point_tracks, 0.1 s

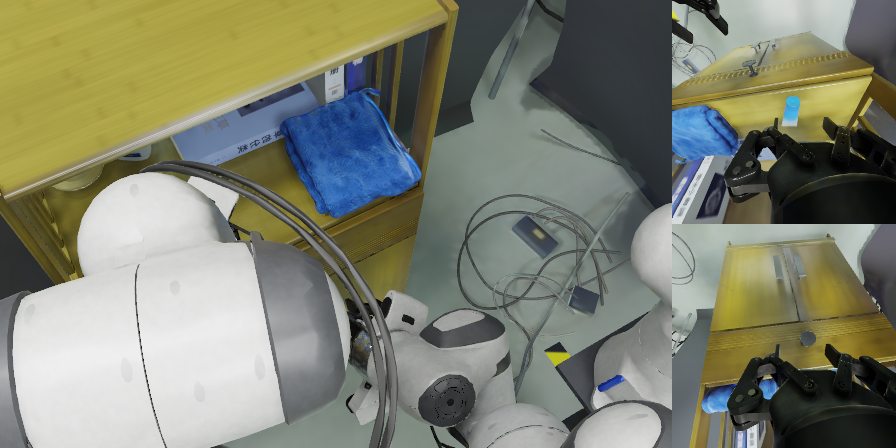R -16 145 1171, -44 -19 88, -87 35 -36, 79. L -212 43 1075, -14 9 99, -94 28 -16, 78. Camera 1197, 0 -50 -87
0: (361.4, 339.6, 1.065)
1: (352.7, 302.8, 1.188)
2: (298.8, 327.5, 1.153)
10: (186.9, 248.6, 0.957)
11: (158.6, 263.4, 1.067)
12: (223.9, 243.9, 1.083)

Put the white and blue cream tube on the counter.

done
